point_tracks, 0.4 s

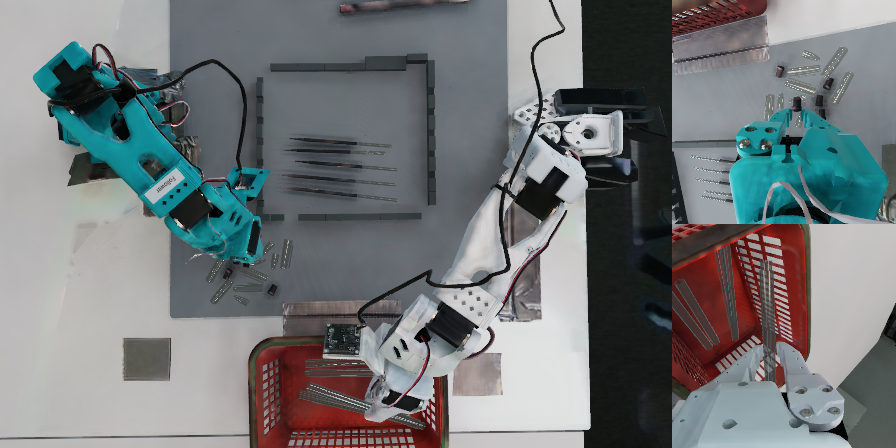R 34 190 734, -40 61 68, -10 71 -70, 9. L -87 33 814, 23 29 93, -96 -9 27, 7. Camera 865, -2 -1 -100
0: (428.4, 355.2, 0.653)
1: (370.9, 401.1, 0.744)
2: (368.9, 426.7, 0.724)
10: (215.9, 222.4, 0.703)
11: (246.0, 252.6, 0.818)
12: (268.9, 255.1, 0.811)

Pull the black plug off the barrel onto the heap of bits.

0: (420.2, 377.6, 0.693)
1: (372.3, 413.7, 0.790)
2: (371.6, 431.5, 0.777)
10: (217.6, 259.2, 0.709)
11: (245.0, 283.9, 0.824)
12: (261.9, 285.7, 0.820)
